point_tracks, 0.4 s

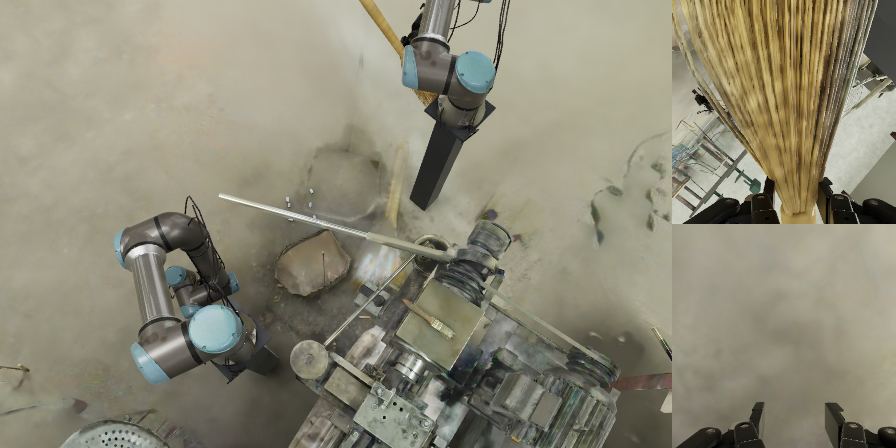R -503 260 2273, 22 25 94, 6 -97 24, 52. L 253 -636 2070, -53 78 -33, 58 5 -81, 37. Camera 2389, 0 -31 -95
0: (198.2, 283.7, 2.160)
1: (210.7, 297.0, 2.265)
2: (212.7, 279.2, 2.282)
10: (420.3, 30.0, 2.110)
11: (409.9, 50.0, 2.047)
12: (399.4, 53.1, 2.093)

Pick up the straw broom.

10: (386.6, 57.4, 2.183)
11: (371.4, 78.2, 2.138)
12: (367.3, 77.2, 2.150)
